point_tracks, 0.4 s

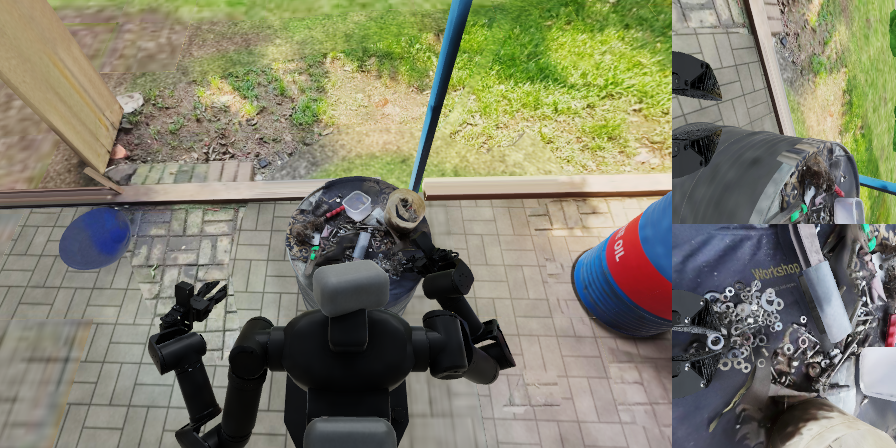R 262 146 1352, -38 6 92, 71 -62 33, 15. L -407 216 1277, 32 -39 86, 93 30 -21, 26. Camera 1316, -2 -48 -88
0: (425.2, 264.2, 1.241)
1: (402.8, 266.1, 1.346)
2: (408.9, 259.9, 1.358)
10: (199.2, 304.8, 1.173)
11: (226.8, 287.2, 1.272)
12: (215.6, 282.9, 1.282)

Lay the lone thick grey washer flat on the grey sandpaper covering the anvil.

0: (420.8, 255.6, 1.224)
1: (398.8, 257.4, 1.330)
2: (404.1, 251.9, 1.340)
